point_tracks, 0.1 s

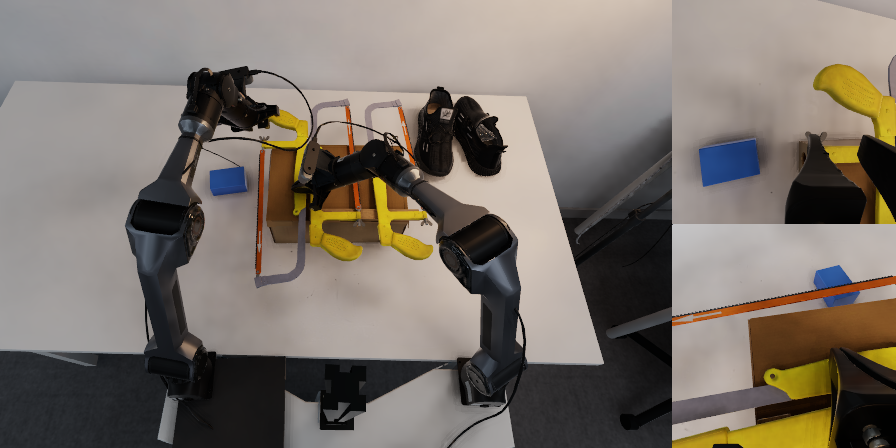R -86 -82 876, -76 19 62, 15 -88 46, 0. L -181 -232 904, 17 3 99, 98 -10 -17, 35. Camera 886, 2 -46 -89
0: (338.5, 173.1, 0.802)
1: (296.8, 191.3, 0.872)
2: (298.5, 183.9, 0.881)
10: (236.3, 107.4, 0.786)
11: (269.3, 122.5, 0.899)
12: (247.0, 125.9, 0.908)

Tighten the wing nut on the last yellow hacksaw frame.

0: (338.6, 170.2, 0.796)
1: (296.9, 189.3, 0.866)
2: (298.6, 181.8, 0.875)
10: (229.6, 117.1, 0.753)
11: (264.2, 126.0, 0.867)
12: (238.6, 127.6, 0.875)
